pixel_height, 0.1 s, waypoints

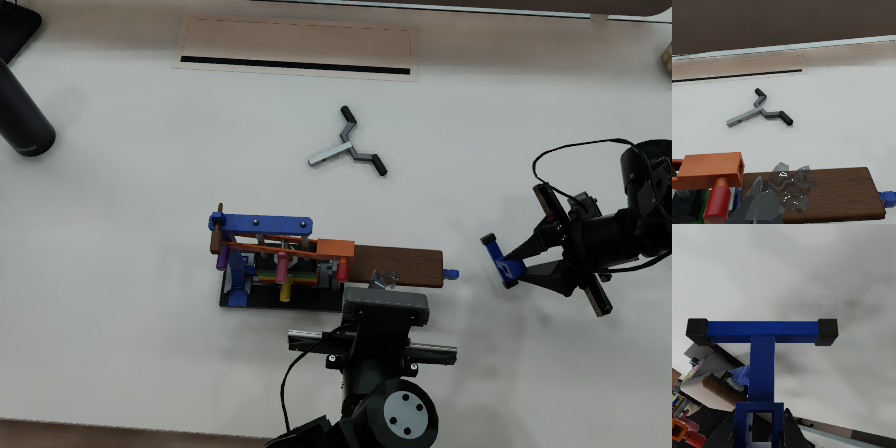R 222 682 262, -67 74 3, 48 46 -75, 21. L 44 610 213, 7 21 98, 99 8 -8, 0. Camera 765, 0 91 42, 100 0 0

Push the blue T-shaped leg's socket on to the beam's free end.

R500268075459545506479 L406308078501498497500
